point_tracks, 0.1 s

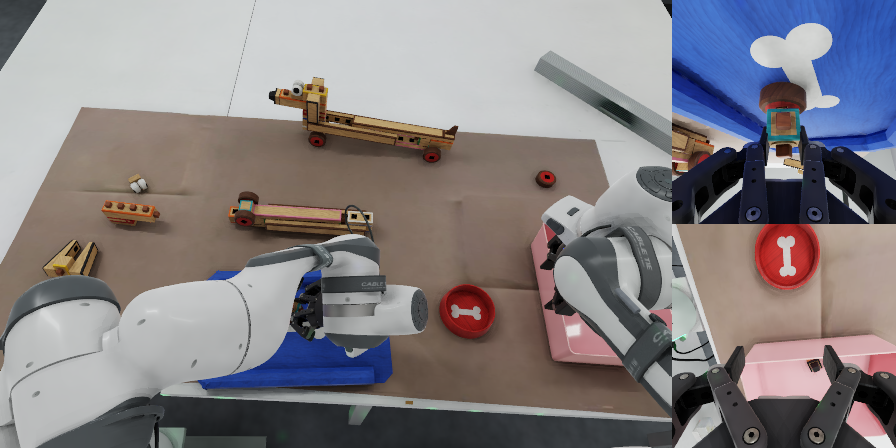R 411 123 827, -2 51 86, 16 -85 51, 81. L -96 188 953, -69 13 71, -32 82 -47, 31. Camera 975, 2 -51 -86
0: (579.1, 260.3, 0.724)
1: (550.3, 312.3, 0.802)
2: (545.4, 264.3, 0.853)
10: (329.6, 308.7, 0.868)
11: (288.8, 318.8, 0.941)
12: (297.3, 297.8, 0.965)

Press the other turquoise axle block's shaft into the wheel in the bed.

0: (579.0, 260.3, 0.725)
1: (550.4, 312.5, 0.802)
2: (545.4, 264.2, 0.853)
10: (326.8, 307.3, 0.878)
11: (290.3, 314.9, 0.958)
12: (293.6, 307.0, 0.969)
